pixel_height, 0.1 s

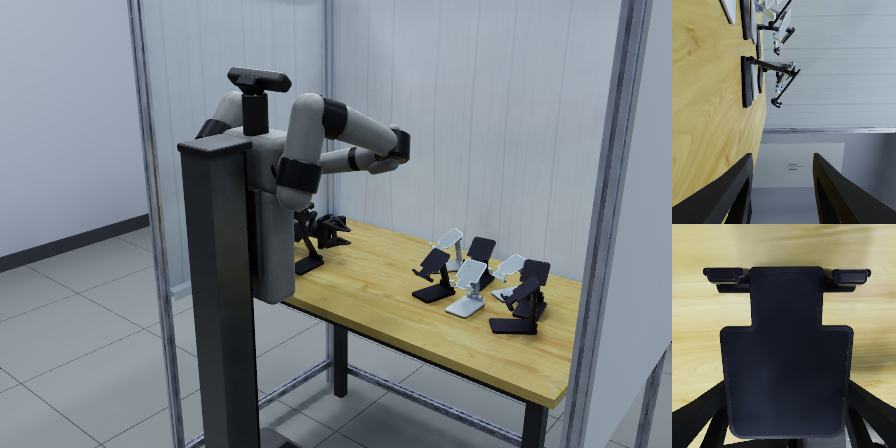R -109 691 1838, 12 98 16, -76 -1 64, 67. L 34 734 1899, 82 -1 -57, -1 -100 0, 38. Camera 821, 0 34 94, 100 0 0

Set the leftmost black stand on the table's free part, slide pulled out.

R298231128500500501485 L347237087500500500501
